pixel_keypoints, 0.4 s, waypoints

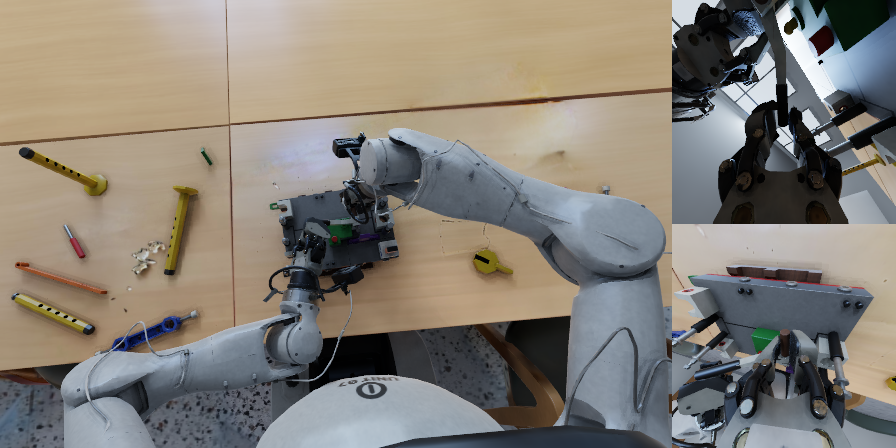R 40 -48 821, -25 23 94, 95 -15 28, 12. L -50 2 761, 13 -92 37, -59 23 77, 14. Camera 909, 0 -21 -98

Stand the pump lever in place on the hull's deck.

R533450502512476503520474499 L466583515473505504478502517
